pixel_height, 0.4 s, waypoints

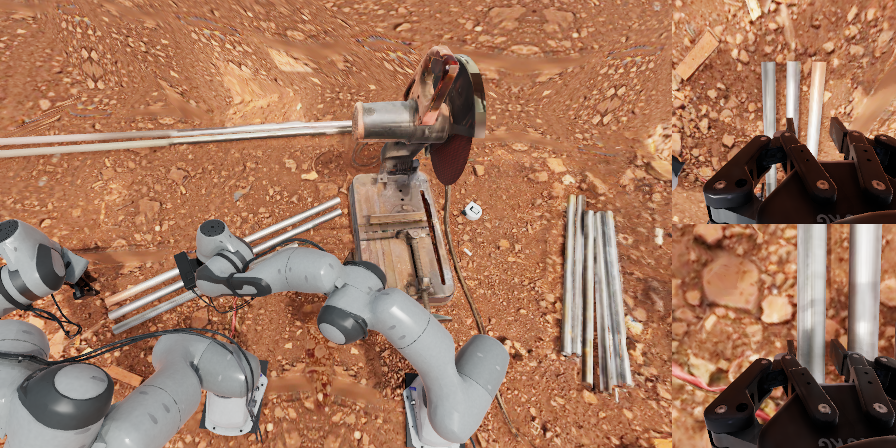R -413 1227 434, -26 96 -14, -48 0 88, 41. L -686 1032 355, 0 100 0, -47 0 88, 41. Camera 1249, 2 87 48, 100 -2 0

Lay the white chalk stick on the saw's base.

R214280060500497499501 L093286217500500500499
